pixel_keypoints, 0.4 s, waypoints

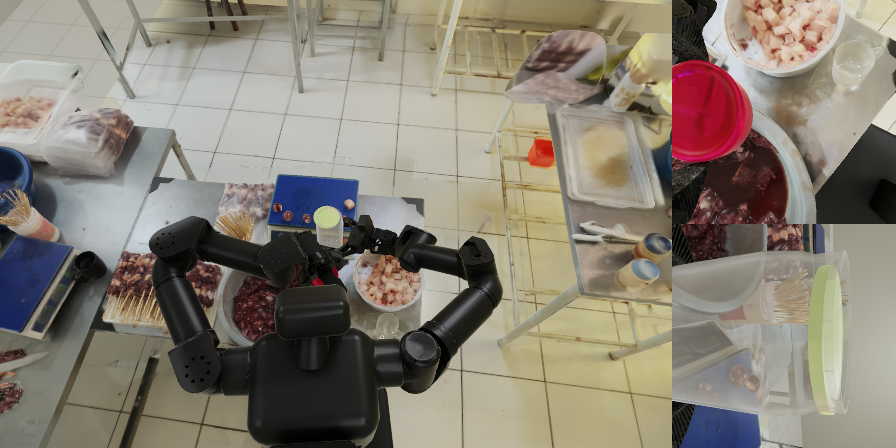R -53 36 1403, -91 -11 40, 31 -82 48, 90. L -34 164 1224, 11 40 91, -85 52 -13, 85. Camera 1427, -1 -51 -86

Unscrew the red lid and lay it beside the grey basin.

R517522500482529507488503493 L504612548496638540515622540
